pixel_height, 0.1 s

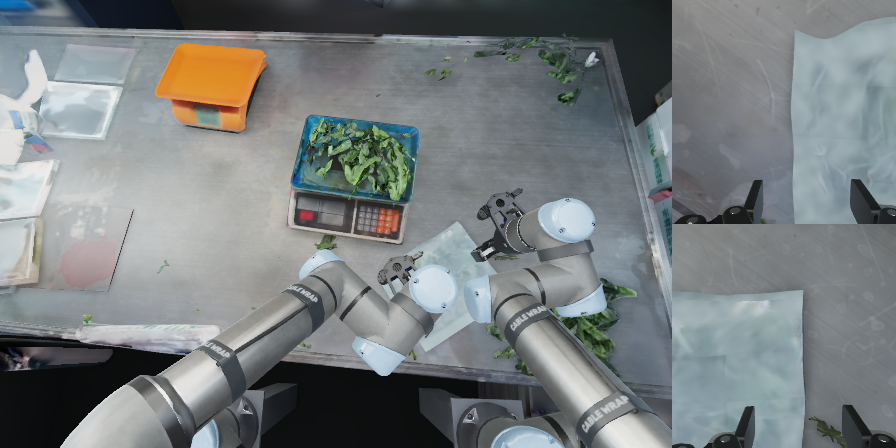R 328 872 257, -8 99 15, 86 0 51, 62. L 120 871 100, 0 100 0, 86 0 51, 62. Camera 942, -6 93 35, 100 6 0

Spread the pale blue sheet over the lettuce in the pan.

R480246044 L404310043
